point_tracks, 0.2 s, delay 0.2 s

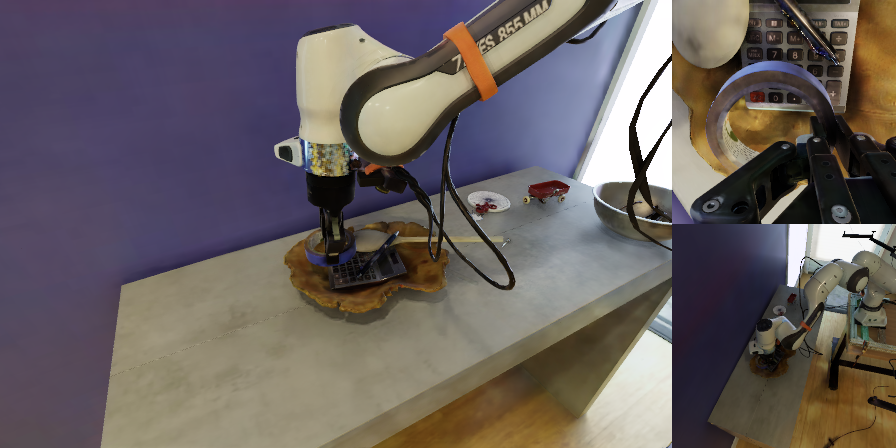R -7 55 577, 1 83 55, 15 54 -83, 13. Camera 442, -4 -84 -54
0: (330.8, 194.9, 0.510)
1: (330.8, 249.2, 0.590)
2: (333.5, 260.9, 0.563)

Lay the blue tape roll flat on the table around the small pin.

0: (336.7, 191.2, 0.504)
1: (338.5, 249.3, 0.578)
2: (340.4, 256.2, 0.561)
